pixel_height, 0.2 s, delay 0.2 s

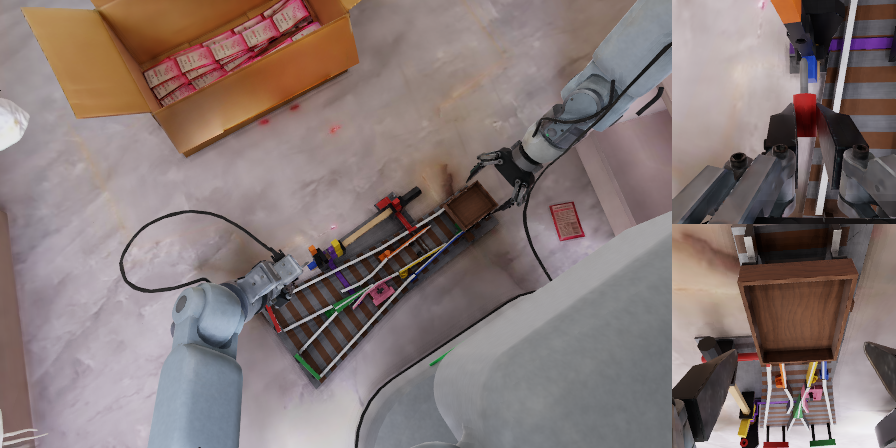R 305 976 310, -41 86 -30, 59 0 -81, 83. L -85 993 152, 35 86 36, 61 8 -79, 13. Camera 1089, 0 97 25, 100 0 0

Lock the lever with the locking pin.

R481196113500500500501 L296270094499502500487
